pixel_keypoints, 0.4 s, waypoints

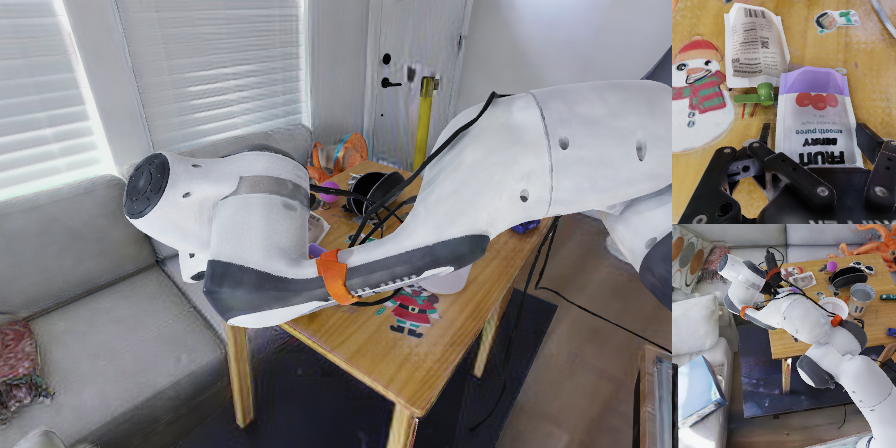R -70 81 670, 33 34 88, 84 32 -44, 85. Camera 429, 1 -85 -52

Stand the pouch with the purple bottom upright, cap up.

R426539497451566476472579513
